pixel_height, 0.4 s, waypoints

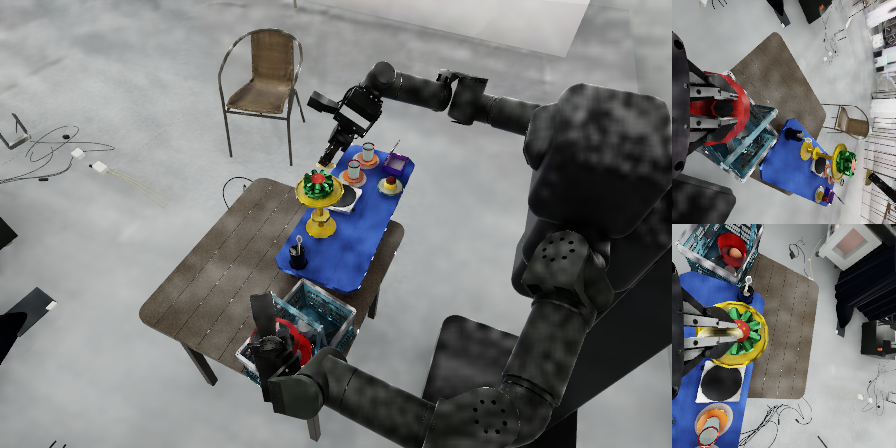R -36 768 921, -51 86 -1, 20 13 97, 11. L -149 849 418, -18 69 70, 97 0 25, 25. Camera 1192, 0 75 66, 100 0 0

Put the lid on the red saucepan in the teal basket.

R325159423500500500489 L268342317500505500475
